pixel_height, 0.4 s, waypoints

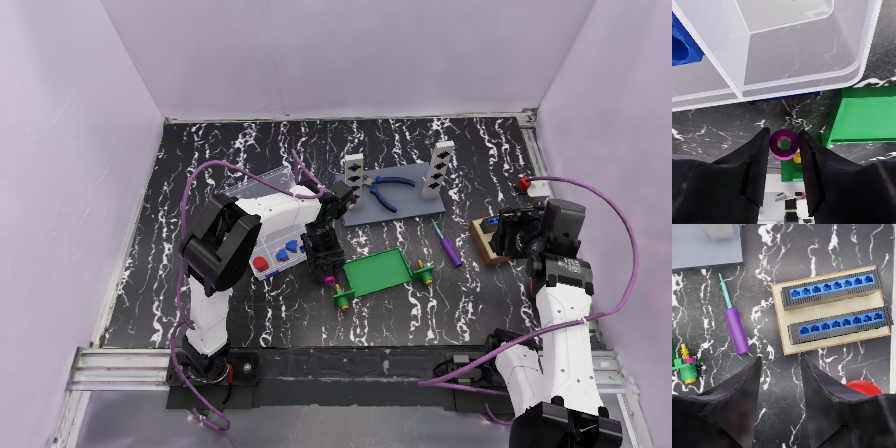R 347 779 431, -5 61 79, 100 -1 6, 36. L -39 912 398, 5 99 -14, 96 -1 26, 25. Camera 939, -2 86 51, 100 2 0

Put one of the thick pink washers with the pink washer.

R506236160500499501501 L328276025502500500490
